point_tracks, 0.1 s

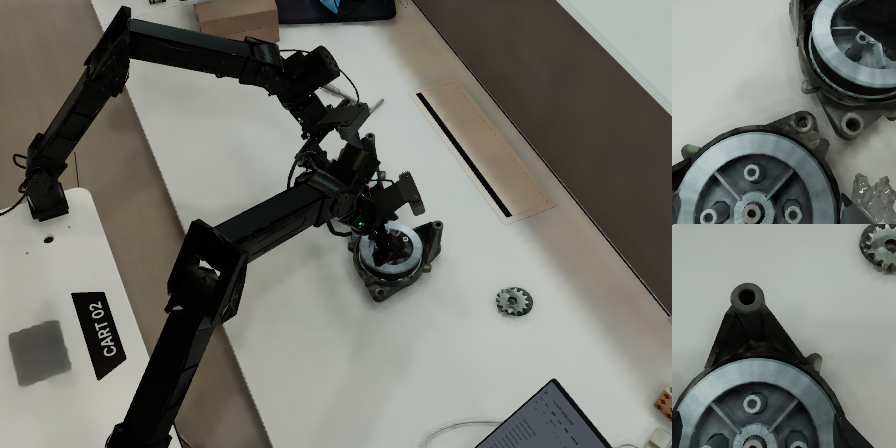R 109 20 1371, 64 33 69, 24 77 -59, 77. L 21 -112 1456, 58 72 37, -52 68 -52, 78. Camera 1182, 0 -62 -79
0: (355.4, 211.7, 1.288)
1: (391.2, 214.2, 1.400)
2: (407.4, 257.9, 1.342)
10: (308.4, 111.7, 1.412)
11: (333.7, 180.1, 1.431)
12: (361.0, 145.8, 1.481)

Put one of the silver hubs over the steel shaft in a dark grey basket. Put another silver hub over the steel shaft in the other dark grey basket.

0: (347.3, 211.1, 1.273)
1: (379.4, 214.9, 1.389)
2: (397.3, 259.2, 1.331)
10: (288.0, 100.9, 1.394)
11: (312.8, 170.4, 1.417)
12: (340.1, 135.8, 1.469)
